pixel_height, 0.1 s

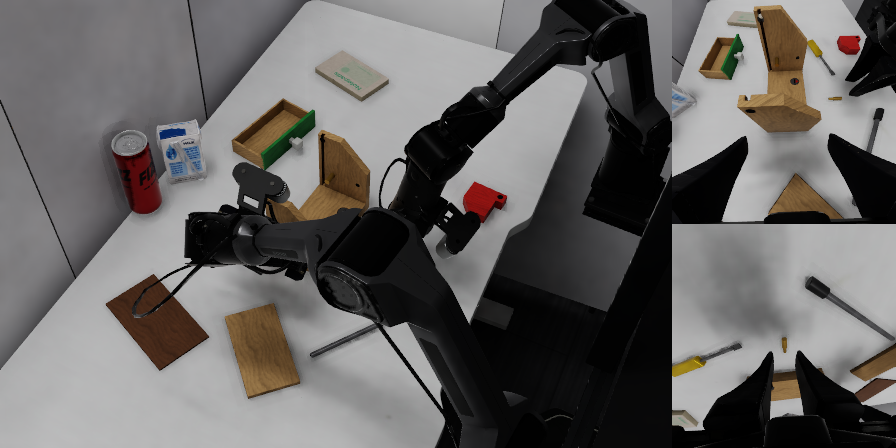R 89 968 765, -18 98 7, -56 -4 -83, 23. L -87 925 738, 32 75 57, 87 1 -50, 99. Camera 1023, 0 77 64, 100 0 0

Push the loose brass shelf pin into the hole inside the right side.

R396247054505494500500 L281239100501500498501
